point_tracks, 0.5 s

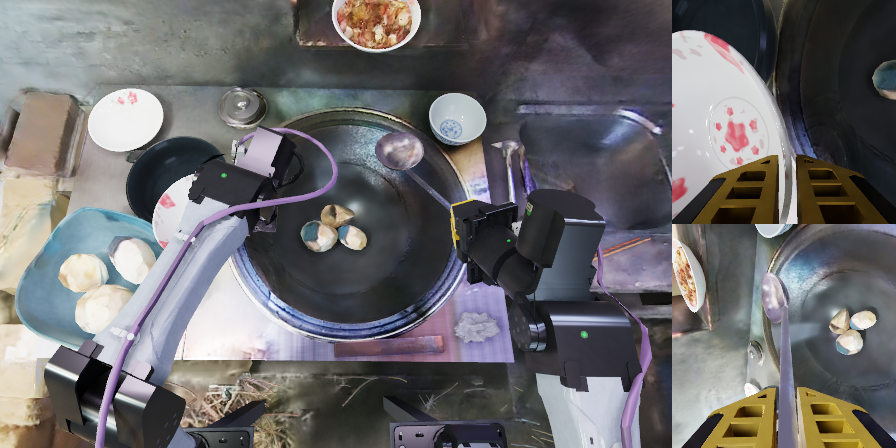R 178 -11 558, -21 -45 87, 18 85 49, 8. L -169 -21 683, -33 2 94, 94 10 32, 6. Camera 789, 2 -33 -94
0: (509.2, 261.2, 0.455)
1: (459.4, 208.1, 0.552)
2: (459.8, 224.7, 0.565)
10: (247.7, 207.5, 0.569)
11: (247.5, 212.7, 0.687)
12: (232.7, 211.1, 0.678)

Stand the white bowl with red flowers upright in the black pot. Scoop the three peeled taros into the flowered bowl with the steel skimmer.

0: (510.4, 267.5, 0.451)
1: (460.7, 214.4, 0.549)
2: (460.5, 226.4, 0.559)
10: (246.5, 201.2, 0.558)
11: (243.7, 204.0, 0.674)
12: (231.9, 202.5, 0.667)
